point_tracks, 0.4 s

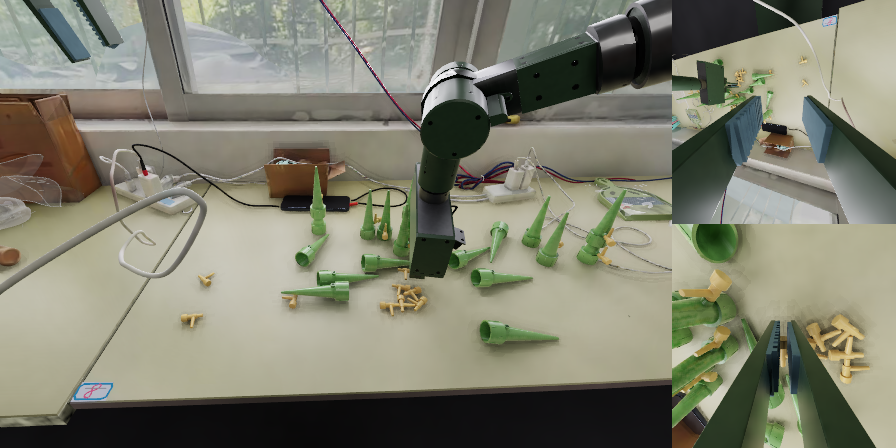R 131 72 514, 5 72 69, -17 68 -71, 7. L -247 -185 320, 33 78 52, -94 24 24, 37. Base. Head 0 34. Camera 377, -1 -83 -56
0: (429.4, 213.0, 0.432)
1: (417.7, 262.4, 0.524)
2: (417.8, 275.4, 0.505)
10: (-20.5, -122.8, 0.258)
11: (68.2, 49.5, 0.327)
12: (111.1, 27.9, 0.314)
base: (0.000, 0.000, 0.000)
head: (0.000, 0.602)

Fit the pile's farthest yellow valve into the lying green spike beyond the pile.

0: (431.2, 200.9, 0.423)
1: (418.6, 253.9, 0.514)
2: (418.7, 264.8, 0.498)
10: (-20.5, -123.2, 0.258)
11: (68.3, 49.1, 0.327)
12: (110.8, 27.8, 0.314)
